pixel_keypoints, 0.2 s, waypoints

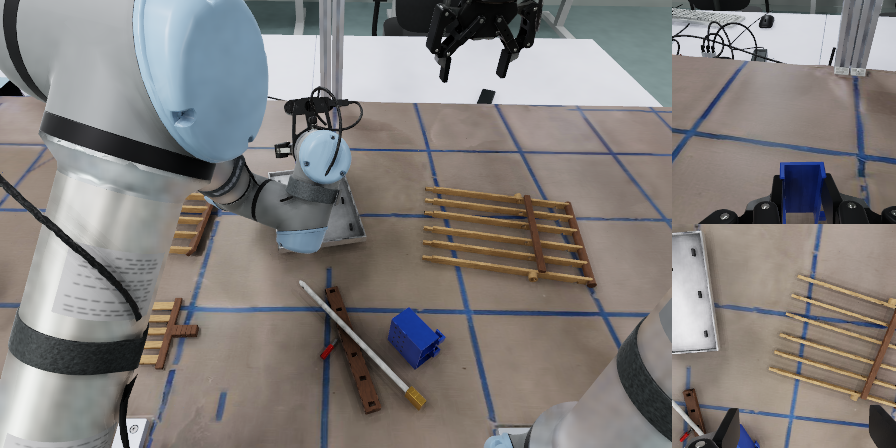R 206 -221 634, 1 73 68, 99 -10 10, 88. L -68 -172 908, -17 -25 95, 98 -13 15, 29. Camera 630, 1 -70 -72

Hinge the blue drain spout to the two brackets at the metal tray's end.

L475392504473384501464385506
